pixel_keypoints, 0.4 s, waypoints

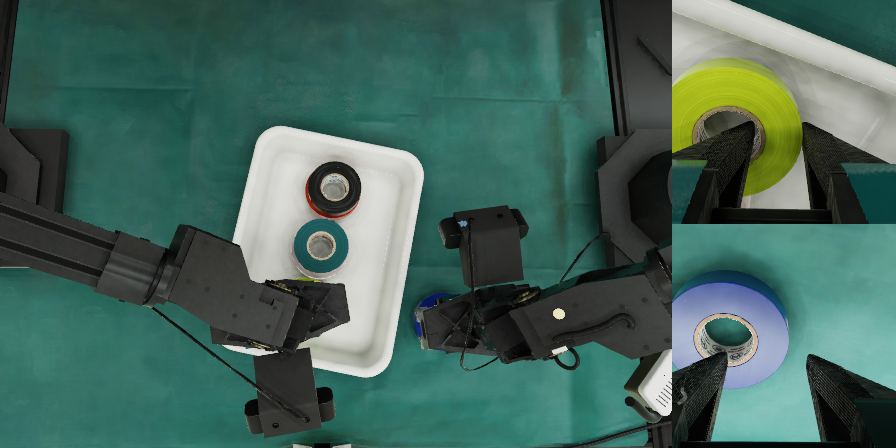R 165 119 626, -4 16 99, 99 -13 6, 42. L -65 112 634, -4 17 99, -99 15 -7, 24. Camera 676, 3 -16 -99

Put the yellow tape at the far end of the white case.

R665644501605645501656635501 L442638490438637493461631491
